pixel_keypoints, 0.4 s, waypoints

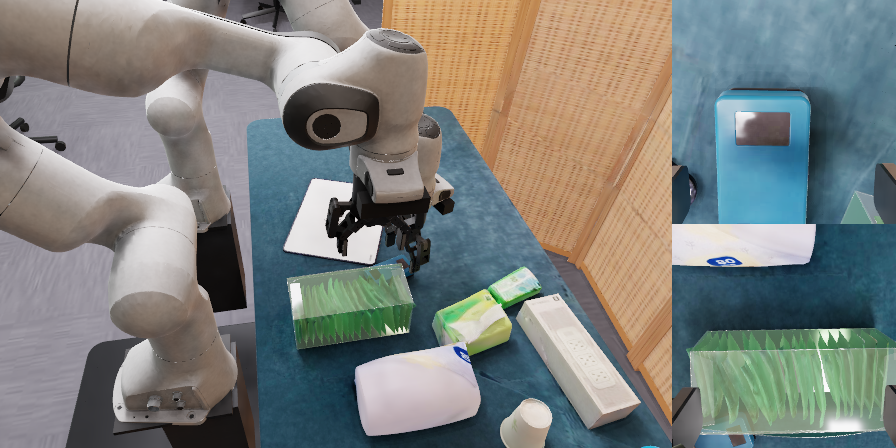R 57 37 771, -3 75 66, -98 10 -16, 85. L 144 70 1069, -1 75 66, 48 59 -65, 84. Camera 839, 1 -74 -67

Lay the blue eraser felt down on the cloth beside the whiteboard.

L568463477577552477549503483
